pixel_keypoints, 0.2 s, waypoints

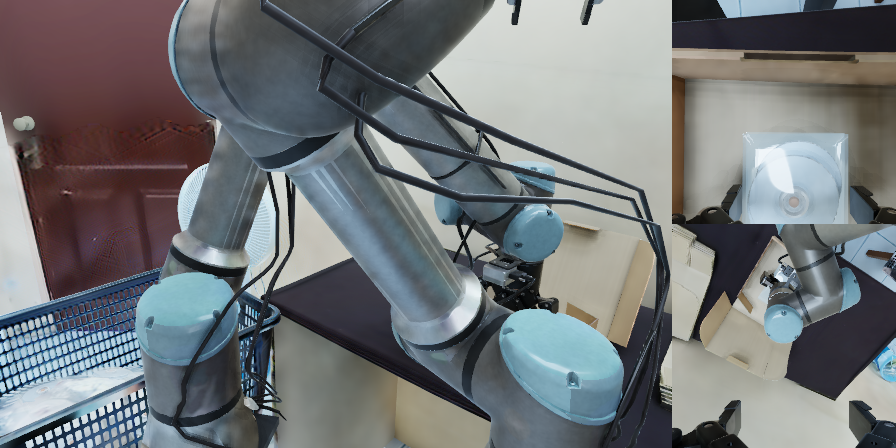R 301 -286 673, 9 69 72, -97 -8 21, 87. L 316 211 867, -1 95 31, -66 -24 71, 87. Camera 498, 0 -95 -31

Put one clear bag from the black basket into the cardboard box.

R732100500 L681565492646639494703675489
